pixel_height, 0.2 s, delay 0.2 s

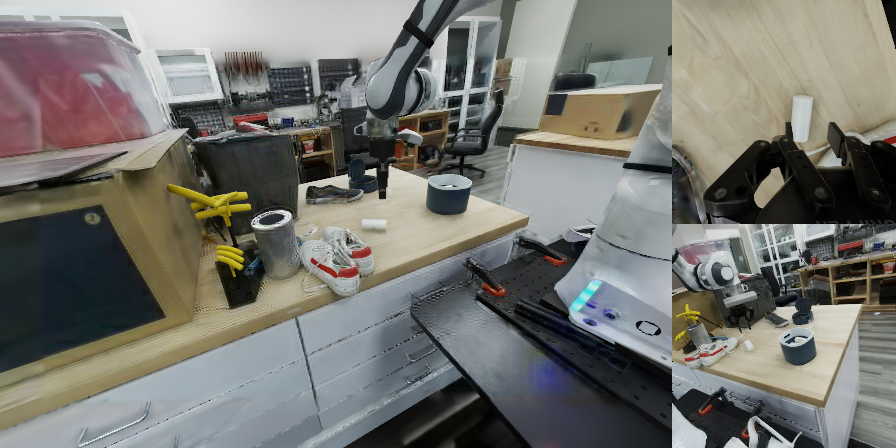R 120 282 702, 0 100 -3, -14 -3 -99, 43. Camera 407, -4 47 88, 100 9 0

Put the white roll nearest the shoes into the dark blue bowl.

R375204089503503499501
